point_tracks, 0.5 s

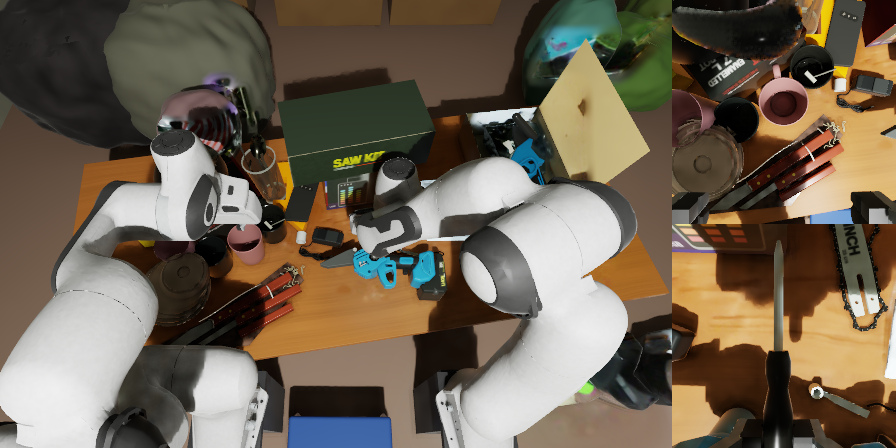R 137 17 1120, 2 48 88, 99 -16 6, 14. L -256 3 911, 2 48 88, 100 0 -2, 78. Camera 1119, -2 -47 -88
0: (391.1, 207.7, 1.014)
1: (380.6, 231.3, 1.119)
2: (392.9, 229.3, 1.121)
10: (203.5, 196.1, 0.806)
11: (242.0, 225.5, 0.910)
12: (197.8, 225.3, 0.913)

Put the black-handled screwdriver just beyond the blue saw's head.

0: (383.3, 215.9, 1.091)
1: (374.5, 236.2, 1.197)
2: (384.7, 235.9, 1.197)
